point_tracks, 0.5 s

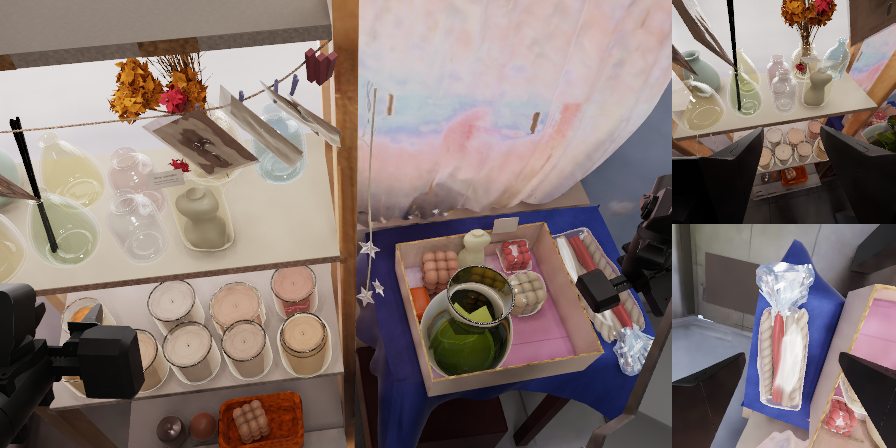R 488 112 974, 21 52 83, -92 39 -1, 86. L -255 85 555, 4 -42 91, 100 2 -4, 52. Camera 649, -2 -57 -82
0: (646.7, 257.6, 0.875)
1: (659.0, 279.2, 0.975)
2: (600.6, 303.9, 0.974)
10: (-6.5, 402.1, 0.445)
11: (103.9, 315.4, 0.553)
12: (29.0, 313.5, 0.556)

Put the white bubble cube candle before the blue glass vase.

0: (615.8, 249.4, 0.896)
1: (607.4, 259.4, 1.018)
2: (578.2, 305.4, 0.981)
10: (-6.5, 402.2, 0.445)
11: (103.7, 315.2, 0.553)
12: (28.9, 313.3, 0.556)
